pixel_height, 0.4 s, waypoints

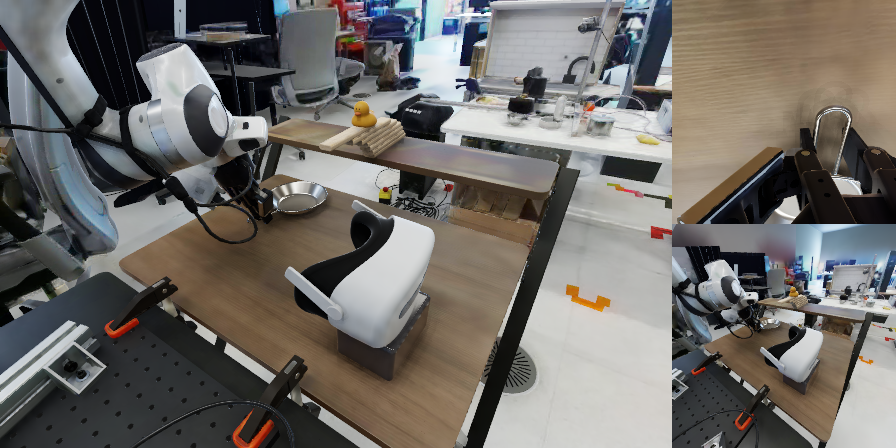R -169 383 625, 22 94 26, -77 0 64, 24. Camera 404, -2 55 84, 100 4 0

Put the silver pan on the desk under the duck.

R266209036500508500476
